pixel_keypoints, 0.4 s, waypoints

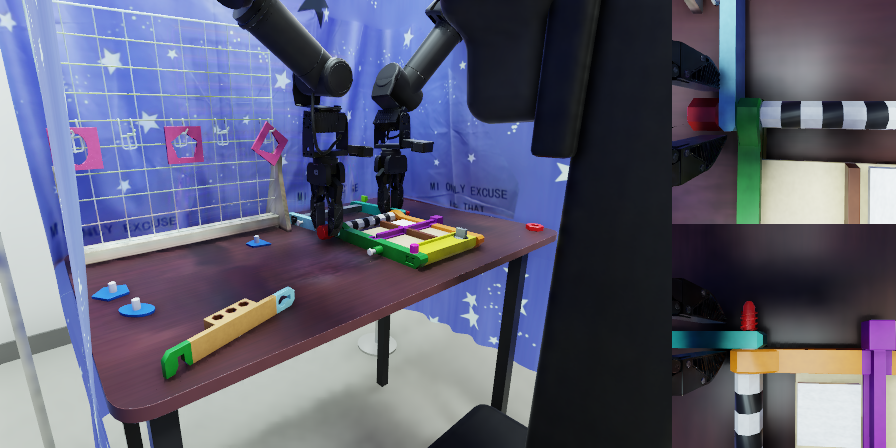R 149 -34 1065, 3 97 24, -79 17 -59, 30. L -22 12 891, 1 96 28, 62 21 -76, 46. Camera 281, -1 -96 -27

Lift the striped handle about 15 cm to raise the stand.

R553418500560479503546484498 L490432499500513495482502501
